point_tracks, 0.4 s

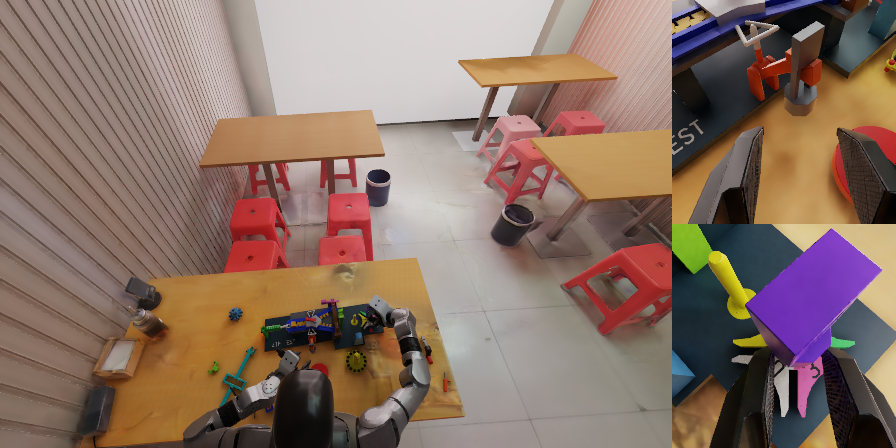R 132 344 1072, -53 20 82, 60 -60 53, 24. L -107 452 971, 52 -20 83, 81 41 -41, 41. Camera 1085, -3 -67 -74
0: (393.6, 318.6, 0.973)
1: (368.1, 320.9, 1.060)
2: (374.4, 311.8, 1.083)
10: (280.0, 381.0, 0.871)
11: (311.3, 363.4, 0.958)
12: (297.5, 352.5, 0.983)

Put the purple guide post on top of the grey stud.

0: (394.1, 317.9, 0.974)
1: (369.2, 319.5, 1.063)
2: (373.4, 313.0, 1.080)
10: (280.1, 381.0, 0.871)
11: (311.3, 363.4, 0.958)
12: (297.6, 352.5, 0.983)
